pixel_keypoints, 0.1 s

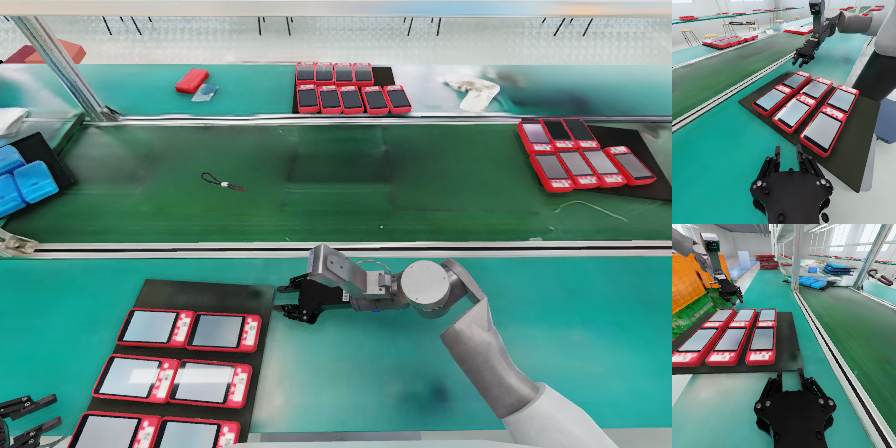R -97 137 537, -92 16 36, 8 -83 55, 27. L -428 281 434, 70 -18 69, 61 66 -44, 28. Camera 560, 1 -56 -83

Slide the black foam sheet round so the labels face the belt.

R506608509445621523448606495 L113865517222790529219772500
